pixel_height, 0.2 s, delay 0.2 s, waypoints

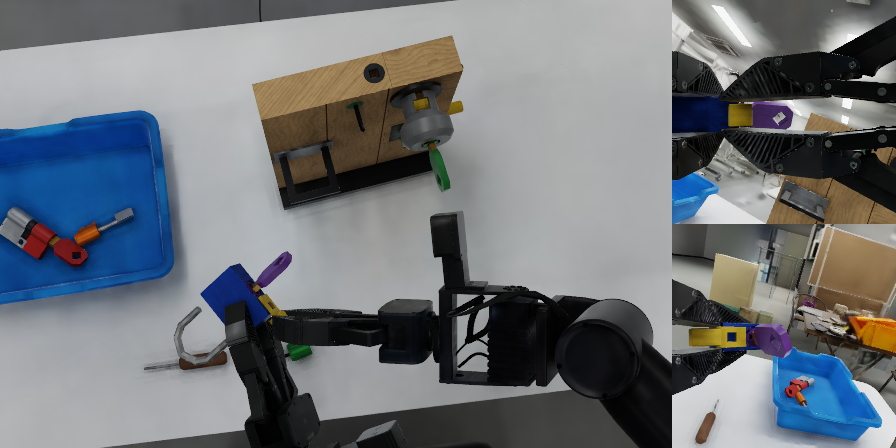R -54 933 92, -95 30 7, 30 91 29, 20. L -104 945 109, -33 -19 93, 29 91 29, 28. Camera 1178, 0 98 22, 100 0 0

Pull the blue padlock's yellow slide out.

R293332243500500501480 L245311233500500500472
